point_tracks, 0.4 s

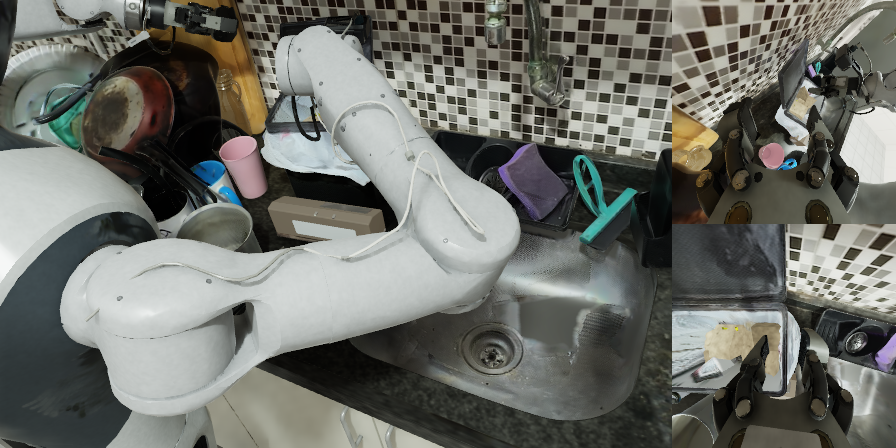R 51 -198 991, 29 2 96, 96 4 -29, 42. L -182 -349 1035, 98 13 16, 12 28 -95, 67. Camera 731, -21 -70 -68
0: (347.3, 89.6, 0.876)
1: (348.7, 106.7, 0.999)
2: (384.3, 105.9, 0.982)
10: (162.8, 12.7, 1.015)
11: (231.5, 24.7, 0.993)
12: (233.8, 26.9, 1.077)

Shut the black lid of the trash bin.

0: (345.7, 86.1, 0.867)
1: (347.4, 103.9, 0.991)
2: (383.3, 103.1, 0.973)
10: (167.8, 13.4, 1.017)
11: (236.6, 25.4, 0.995)
12: (238.4, 27.5, 1.078)
